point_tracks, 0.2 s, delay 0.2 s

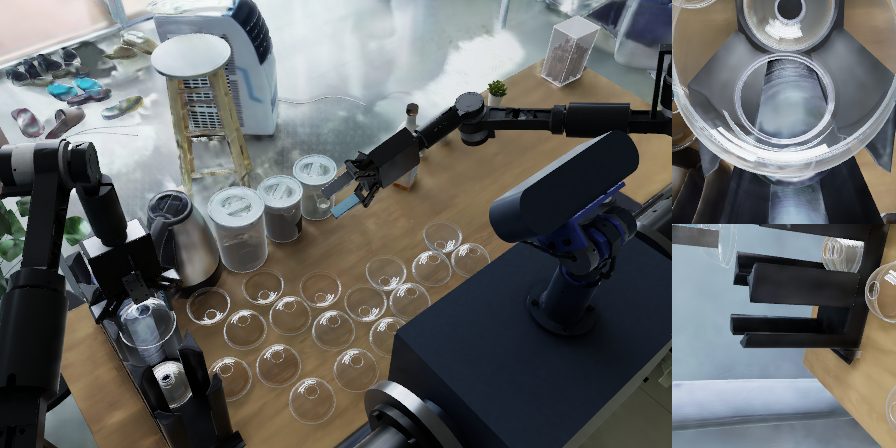R -14 -36 1123, -81 58 -9, 17 38 91, 83. L -324 158 984, -3 67 74, -82 41 -40, 75. Camera 1114, 0 -67 -74
0: (378.5, 170.1, 1.134)
1: (323.8, 194.1, 1.077)
2: (333.6, 215.9, 1.170)
10: (128.6, 273.7, 0.895)
11: (118.4, 330.1, 0.965)
12: (171.6, 303.8, 1.003)

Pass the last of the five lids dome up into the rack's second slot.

0: (379.9, 169.1, 1.136)
1: (325.1, 192.6, 1.079)
2: (335.0, 214.9, 1.173)
10: (126.9, 276.4, 0.895)
11: (116.7, 332.7, 0.965)
12: (170.3, 306.3, 1.003)
